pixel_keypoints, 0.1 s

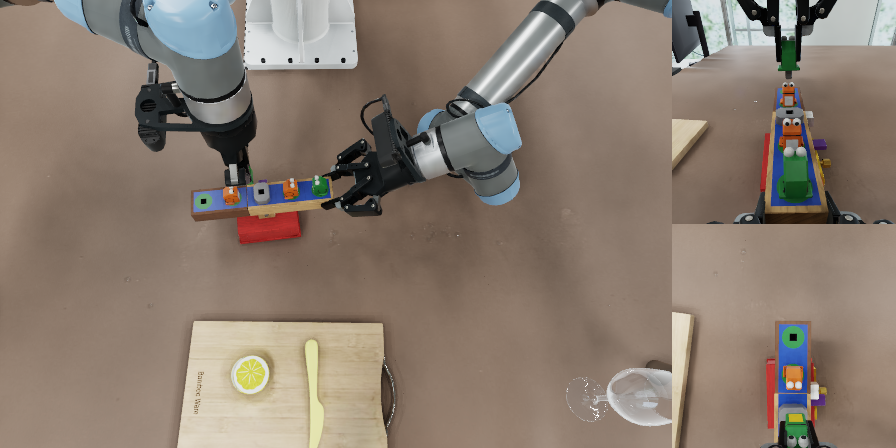R -144 -81 691, -3 39 92, -12 -92 38, 18. L -17 -56 792, -87 29 40, -11 -91 40, 49. Camera 803, 4 -39 -92

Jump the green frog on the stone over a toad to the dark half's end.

R384354497400430503399413493 L552419500489442490491464510
